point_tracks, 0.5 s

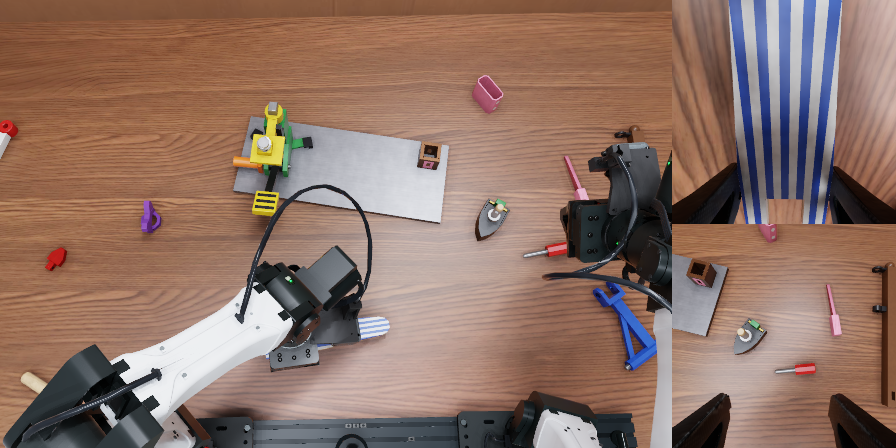R 320 -12 719, -2 -24 97, 100 -8 0, 58. L -65 172 859, -4 35 94, 15 93 -34, 47. Camera 912, 0 -33 -95
0: (642.3, 240.0, 0.602)
1: (559.5, 216.8, 0.718)
2: (621.3, 211.8, 0.719)
10: (289.8, 323.7, 0.747)
11: (295.4, 361.0, 0.848)
12: (289.9, 316.3, 0.871)

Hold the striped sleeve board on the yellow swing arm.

0: (608.6, 259.5, 0.617)
1: (520.5, 237.4, 0.726)
2: (575.4, 214.5, 0.732)
10: (303.8, 273.2, 0.716)
11: (314.4, 293.5, 0.830)
12: (316.3, 277.2, 0.835)
